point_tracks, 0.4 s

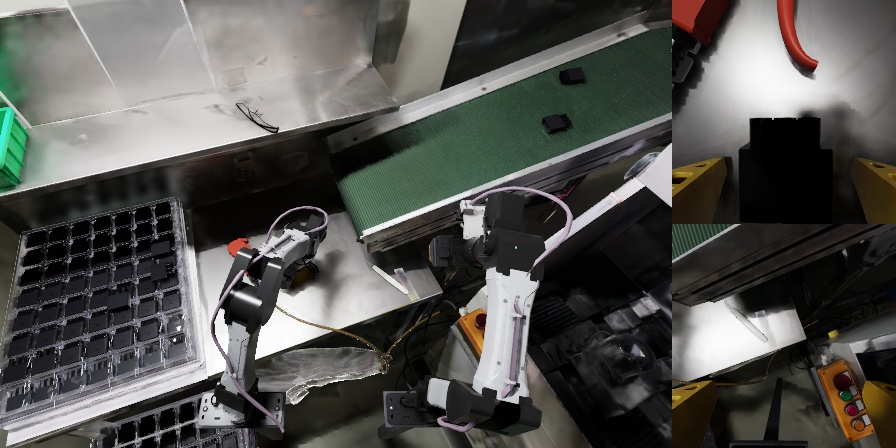R 279 62 777, -1 8 100, 100 -1 1, 94. L -154 138 1076, -41 38 83, 43 -72 54, 82. Camera 983, 2 -57 -82
0: (484.4, 251.5, 0.658)
1: (435.5, 252.1, 0.777)
2: (486.4, 251.5, 0.778)
10: (298.6, 257.0, 0.976)
11: (294.4, 255.9, 1.103)
12: (277.5, 281.9, 1.048)

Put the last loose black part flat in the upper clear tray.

0: (472.3, 257.7, 0.707)
1: (437.1, 260.6, 0.822)
2: (459.5, 257.3, 0.828)
10: (301.0, 254.5, 0.954)
11: (290.3, 263.1, 1.061)
12: (285.6, 270.4, 1.046)
